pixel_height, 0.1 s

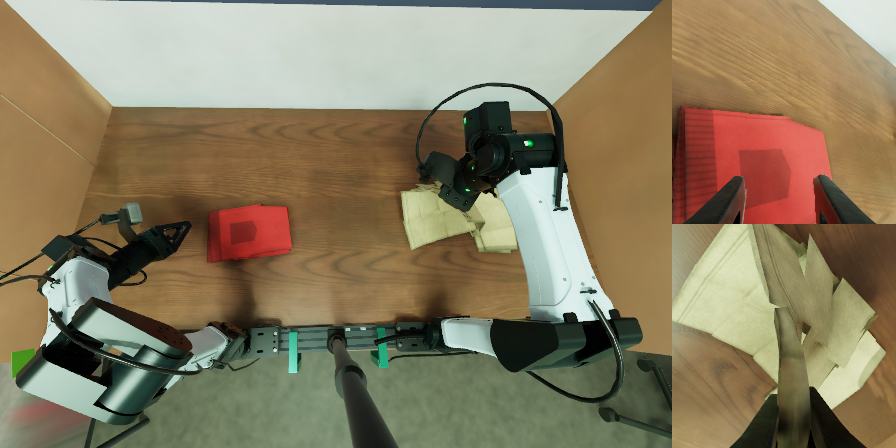R 285 543 266, 15 97 20, 54 -25 80, 12. L -348 618 195, 44 51 74, 77 -64 -3, 33. Camera 785, 3 95 32, 100 -4 0

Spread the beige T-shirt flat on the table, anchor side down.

R451176288505477487488 L186225182505499513501
